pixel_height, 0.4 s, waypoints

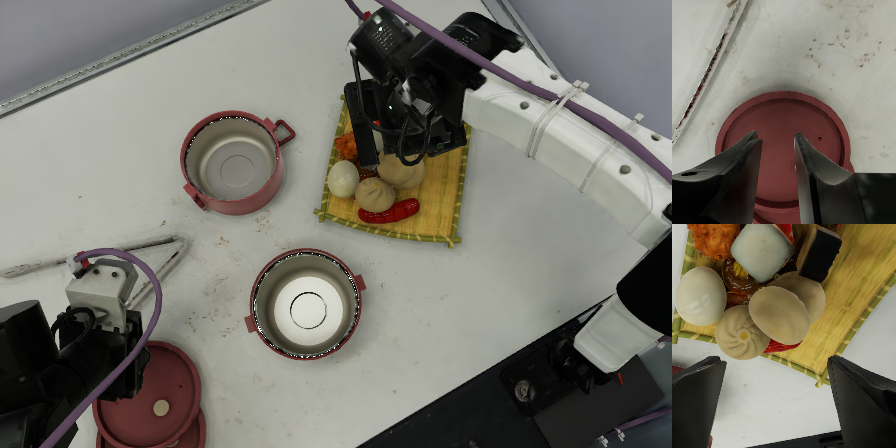R 96 648 282, -5 97 25, 98 0 21, 76. L -249 681 21, 13 87 49, 99 -6 -15, 24. Camera 775, 1 96 27, 100 -1 0

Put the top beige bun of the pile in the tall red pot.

R401152127500500500501 L095392084493471505499
